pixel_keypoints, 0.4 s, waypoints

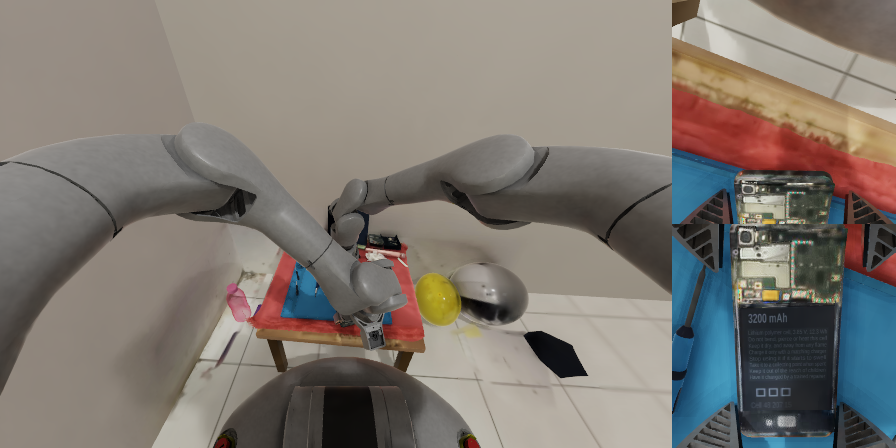R 13 225 792, -4 72 70, -96 17 -22, 65. L 42 282 702, -12 50 86, -96 17 -23, 74. Base. Camera 668, 0 -81 -59

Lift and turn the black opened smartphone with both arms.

R506567501510595495498600507 L522630505500645506526634503 B500500500
